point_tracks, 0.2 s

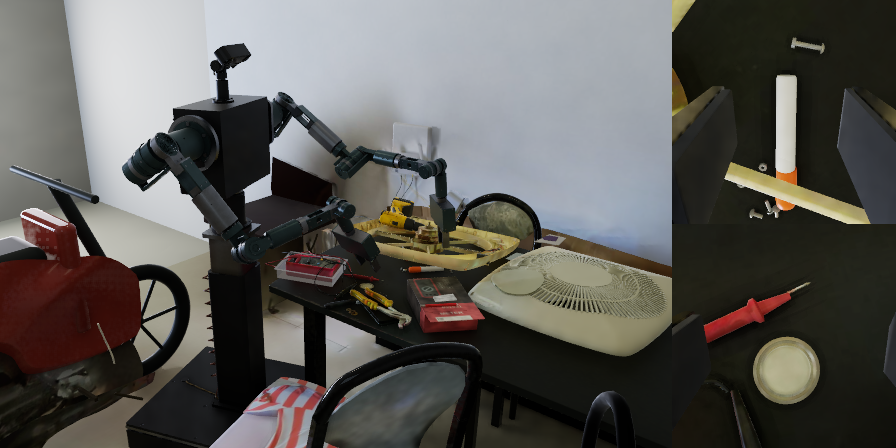R 110 133 2002, 41 69 60, 63 26 -73, 66. L 379 62 2114, 12 91 40, 15 38 -91, 39. Camera 897, 0 -94 -34
0: (354.8, 239.6, 1.930)
1: (360.5, 260.0, 2.033)
2: (377.8, 267.9, 1.971)
10: (442.3, 210.2, 2.066)
11: (446.5, 245.1, 2.087)
12: (441.3, 238.3, 2.141)

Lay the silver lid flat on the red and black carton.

0: (355.3, 249.8, 1.947)
1: (361.2, 269.4, 2.050)
2: (377.8, 278.0, 1.987)
10: (442.1, 210.4, 2.070)
11: (446.2, 245.1, 2.092)
12: (441.0, 238.3, 2.145)
